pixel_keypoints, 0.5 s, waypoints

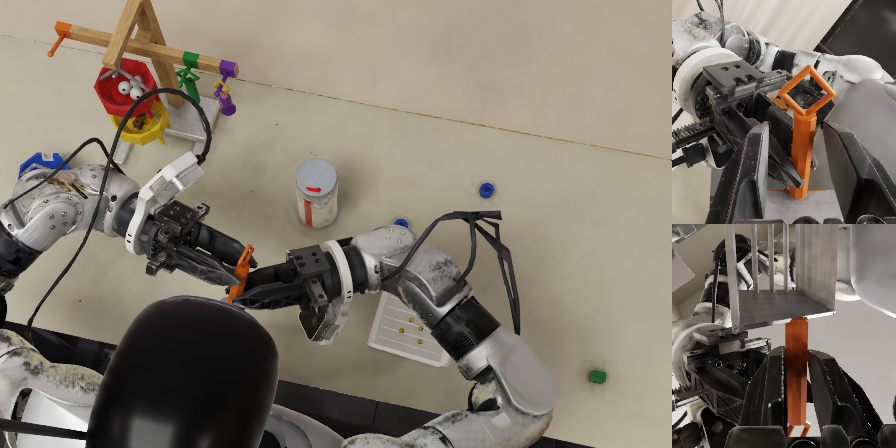R -96 68 803, -94 21 -28, 35 63 -69, 12. L -97 44 790, 88 44 -19, -39 44 -81, 28. Camera 992, 0 -35 -94

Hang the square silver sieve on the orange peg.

R516561500402591495407612505 L306493499401583512412568484
